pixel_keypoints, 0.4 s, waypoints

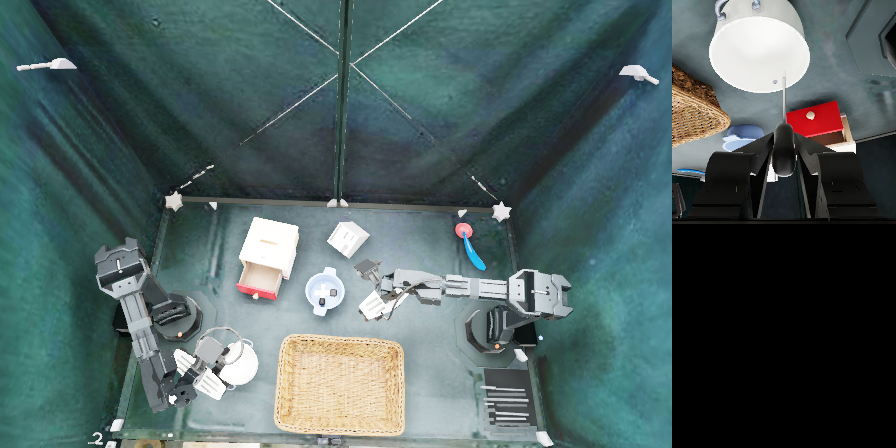R 117 242 1190, -16 51 85, -80 43 -41, 28. L -298 341 1099, 30 -16 94, -82 -55 17, 17. Camera 1317, 2 -43 -90

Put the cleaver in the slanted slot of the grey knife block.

R553607500548625498536636501 L404634524423614523429621525
